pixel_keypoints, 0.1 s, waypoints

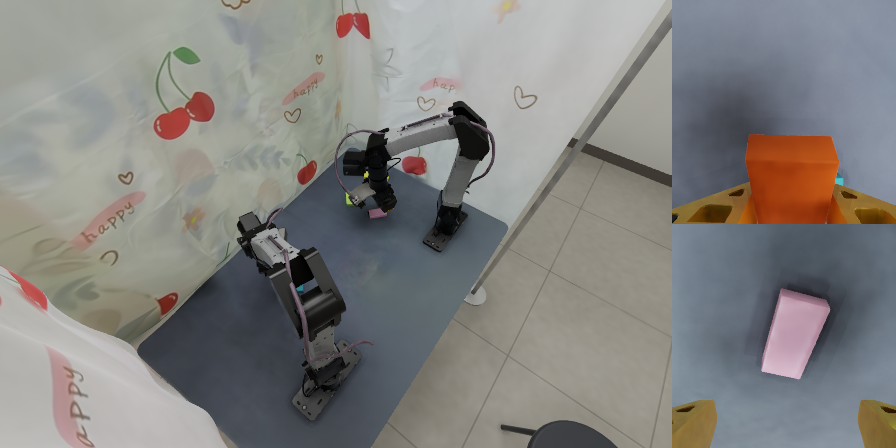R 146 -77 1124, 14 54 83, -46 -71 54, 65. L -152 126 972, 14 35 93, 98 -16 -8, 29. Camera 919, 0 -61 -79

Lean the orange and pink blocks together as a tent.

R541433502551481501535453505 L435549500455564501442566500
